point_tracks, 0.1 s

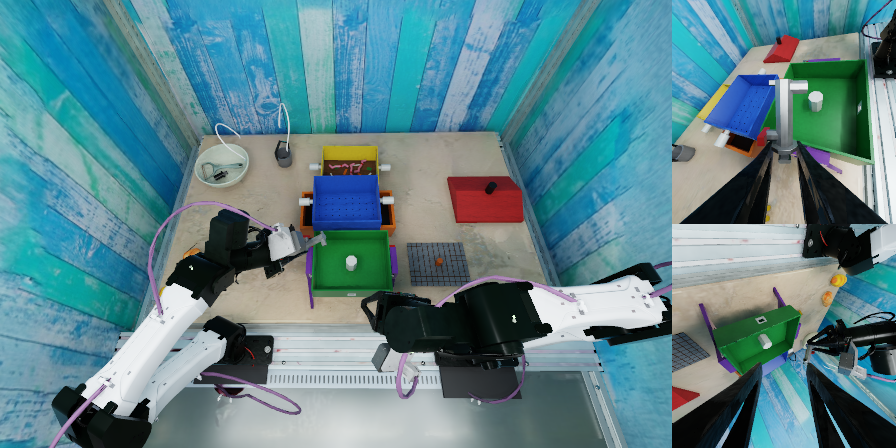R 74 155 584, -53 2 85, -83 -21 -51, 42. L -82 54 716, 77 -9 64, 32 92 -25, 24. Camera 852, -2 -49 -87
0: (423.4, 321.4, 0.482)
1: (387.0, 306.6, 0.599)
2: (361.8, 304.1, 0.568)
10: (252.4, 255.5, 0.639)
11: (303.6, 256.3, 0.710)
12: (298.2, 238.6, 0.721)

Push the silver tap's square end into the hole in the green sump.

0: (423.4, 321.4, 0.482)
1: (386.9, 306.6, 0.599)
2: (362.0, 304.1, 0.568)
10: (260.6, 258.2, 0.646)
11: (311.5, 259.0, 0.710)
12: (310.6, 250.4, 0.713)
